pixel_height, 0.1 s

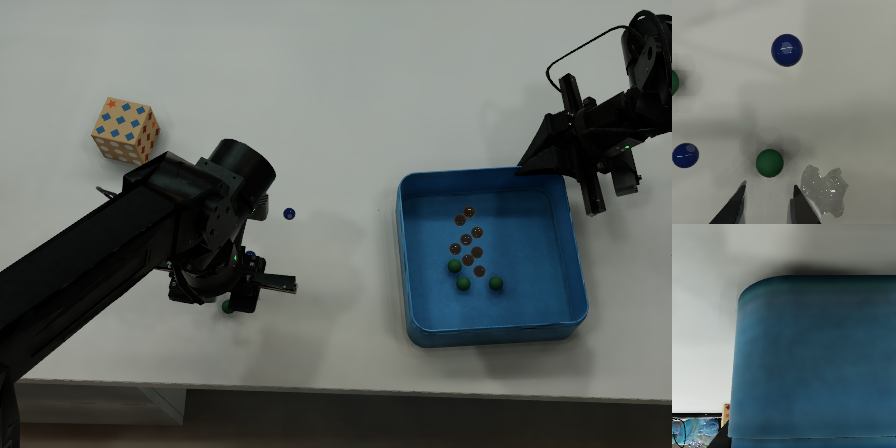R 199 817 429, -66 75 -4, 6 -1 -100, 3. L -140 831 279, -1 100 -1, 98 0 -18, 22. Camera 872, -2 91 40, 100 2 0

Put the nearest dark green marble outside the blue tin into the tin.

R524168056500500500498 L226302032500500500510
